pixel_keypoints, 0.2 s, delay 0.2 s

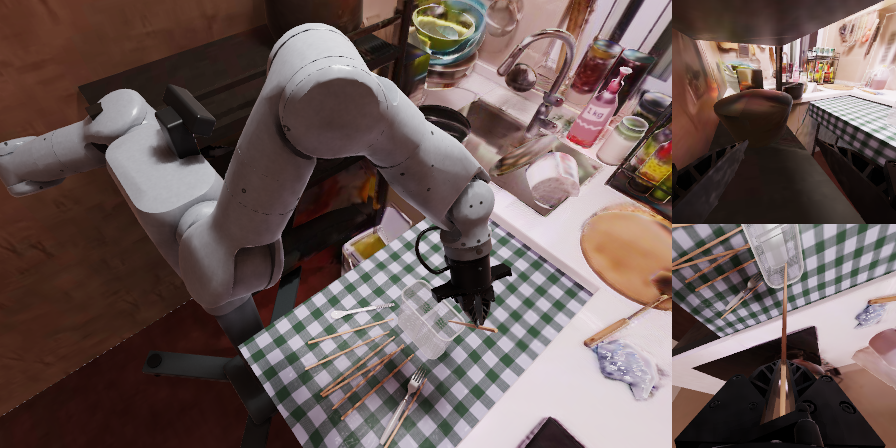R 261 180 676, 28 90 35, 94 -33 9, 5. L -338 -259 1160, 92 -7 38, 30 75 -59, 83. Camera 966, 0 -61 -79

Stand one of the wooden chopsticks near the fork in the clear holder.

R627553547636638532645632534 L353376500396394498392362502
